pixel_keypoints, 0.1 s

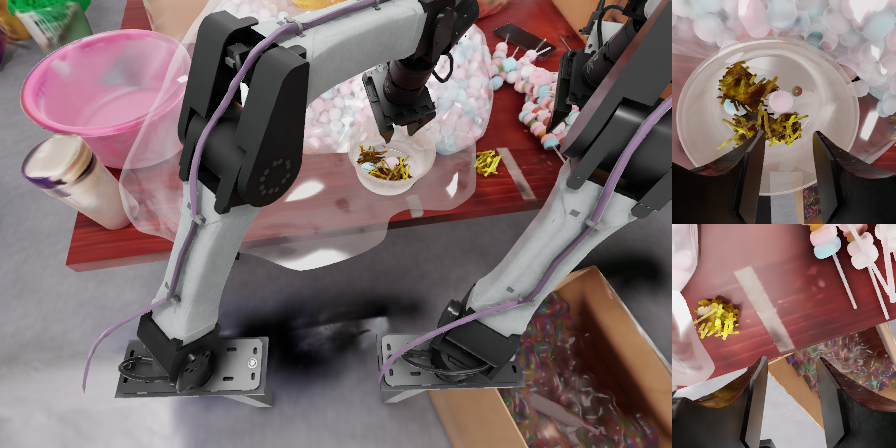R 390 -167 610, 7 20 98, 97 21 -11, 40. L 109 -164 631, -2 9 100, 96 -29 4, 39. Camera 564, 1 -50 -87

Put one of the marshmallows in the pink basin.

R775294500707350500747359500 L578328524577364521543378518
